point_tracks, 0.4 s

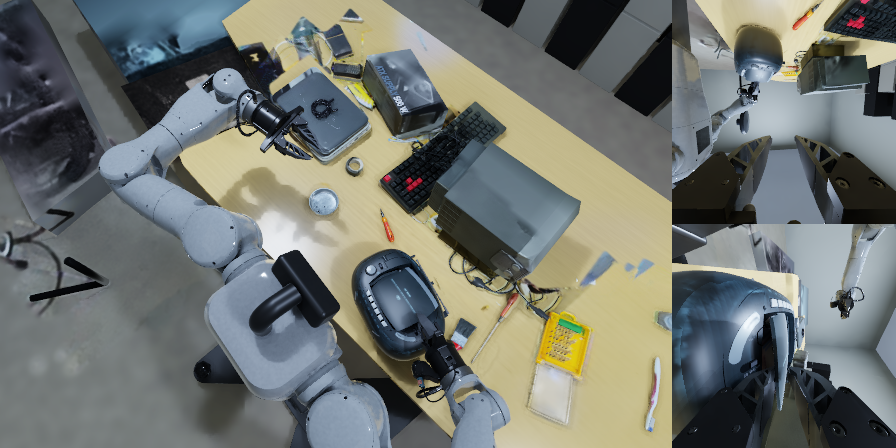R 204 224 1098, -37 -66 66, -14 -66 -74, 18. L -57 -176 1092, 80 59 -14, 60 -74 30, 29. Camera 1262, 0 -37 -93
0: (448.0, 360.1, 1.019)
1: (421.3, 321.6, 1.112)
2: (421.2, 313.4, 1.084)
10: (272.7, 122.2, 1.108)
11: (318.2, 143.1, 1.099)
12: (305.5, 157.5, 1.084)

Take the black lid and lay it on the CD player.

0: (448.5, 355.0, 1.002)
1: (422.6, 323.8, 1.109)
2: (420.8, 312.8, 1.086)
10: (272.8, 122.2, 1.108)
11: (318.4, 143.0, 1.099)
12: (305.5, 157.6, 1.084)
